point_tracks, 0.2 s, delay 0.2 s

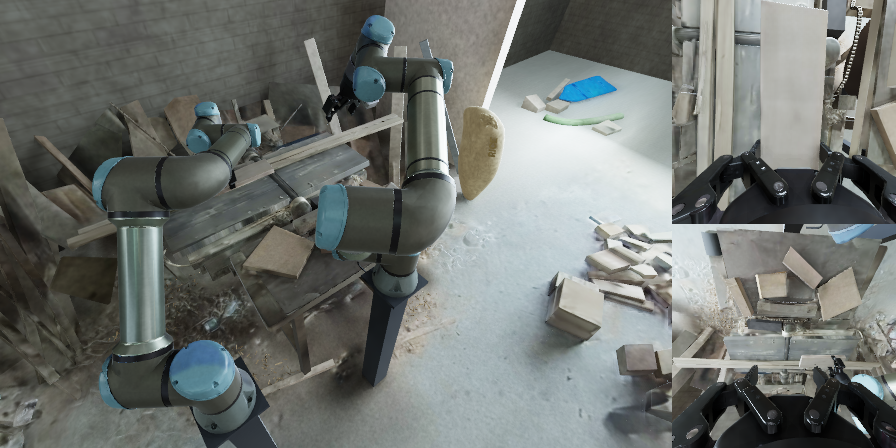R 10 -345 1035, -30 36 88, -79 42 -45, 87. L -436 -164 1303, 0 71 71, 65 54 -54, 85. Camera 972, 0 -71 -71
0: (352.0, 88.6, 0.930)
1: (351.9, 111.6, 1.059)
2: (325.5, 120.8, 1.011)
10: (220.1, 157.8, 1.218)
11: (234.0, 189.5, 1.274)
12: (221.8, 177.2, 1.331)

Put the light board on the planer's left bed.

10: (223.1, 171.7, 1.289)
11: (233.6, 198.8, 1.356)
12: (226.8, 191.0, 1.392)
